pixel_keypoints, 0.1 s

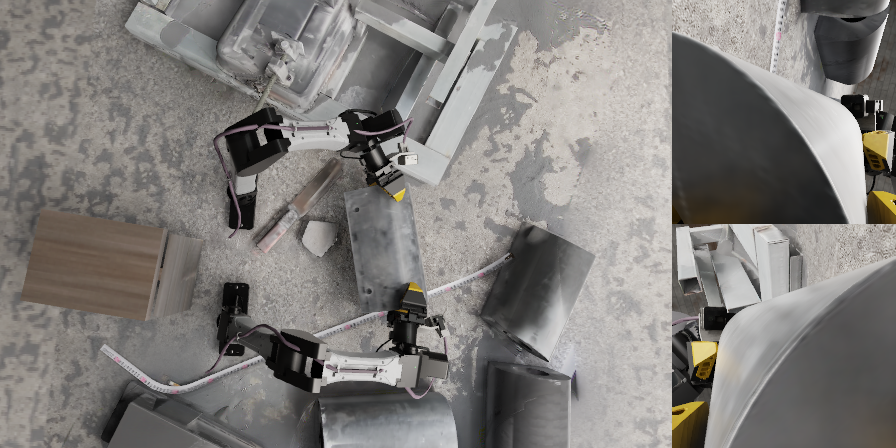R 181 169 1032, 15 -89 43, -17 41 90, 67. L 145 -74 1052, 47 83 30, 27 18 -94, 62. Camera 1188, 0 -10 -100

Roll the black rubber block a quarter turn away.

R568670488575591493566603485 L535396483563461495553452485
